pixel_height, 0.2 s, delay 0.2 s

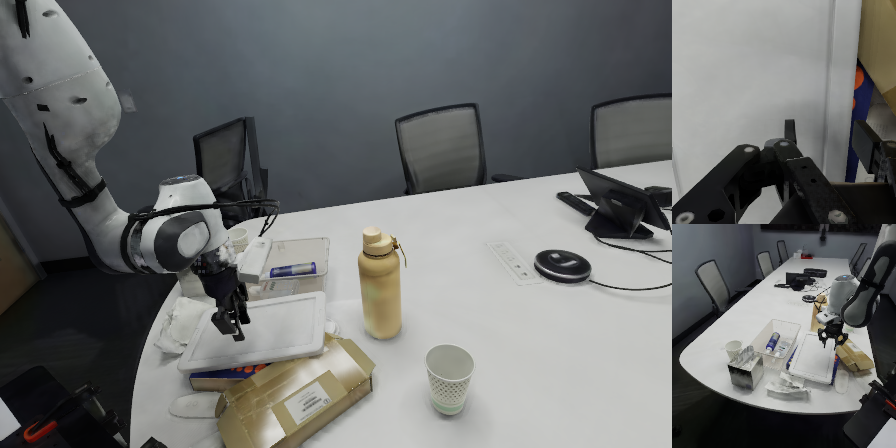R -263 532 576, 9 100 -1, -3 -1 -100, 46. Camera 658, -5 46 88, 99 11 0

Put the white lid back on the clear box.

R242341111503498501499
